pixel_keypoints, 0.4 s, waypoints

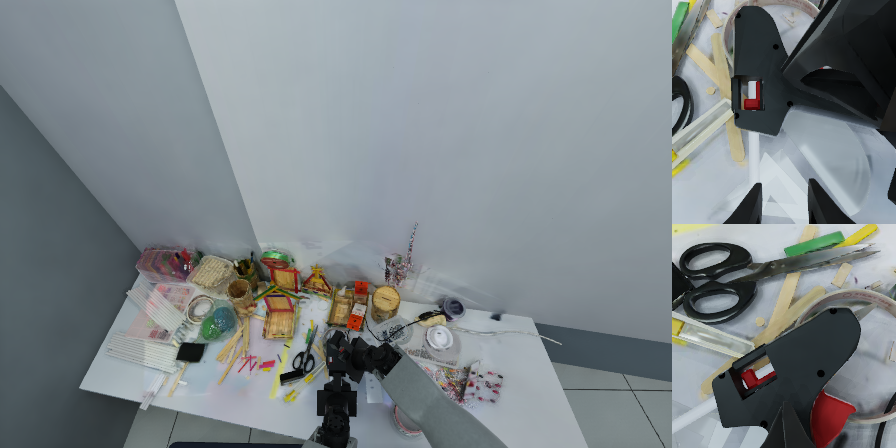R 16 405 913, -55 30 78, 48 -65 59, 0. L 5 457 862, 3 -5 100, 100 1 -3, 24. Base. Camera 1002, -2 -67 -74

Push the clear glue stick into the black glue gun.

R530704503504705503507696503 L498783504505741504493740503 B500500500
